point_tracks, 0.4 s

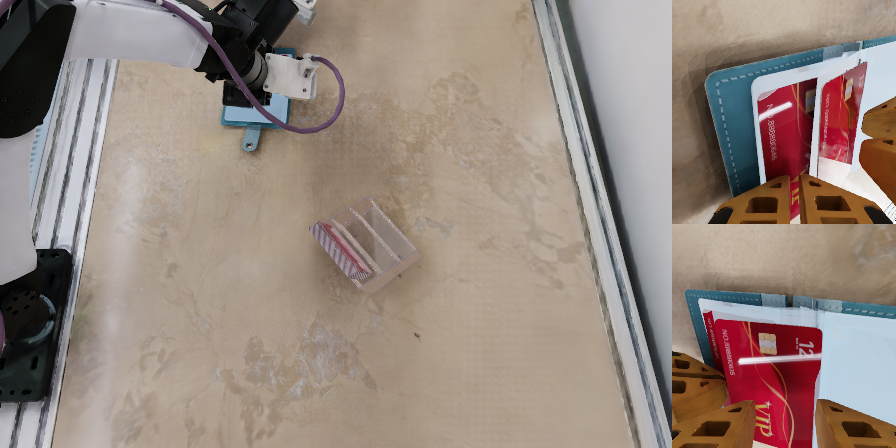R -123 -224 917, 3 -9 100, -9 99 9, 27. L -130 -279 949, -6 89 46, -6 45 -89, 0. Camera 753, 1 -44 -90
0: (242.7, 66.6, 0.797)
1: (258.5, 64.7, 0.914)
2: (256.1, 95.5, 0.919)
10: (255.4, -29.8, 0.894)
11: (254.5, 52.1, 0.940)
12: (256.7, 49.7, 0.958)

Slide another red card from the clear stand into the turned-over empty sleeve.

0: (242.6, 66.7, 0.797)
1: (258.4, 64.7, 0.914)
2: (256.1, 95.7, 0.919)
10: (255.5, -30.7, 0.899)
11: (255.2, 50.8, 0.946)
12: (257.4, 48.3, 0.963)
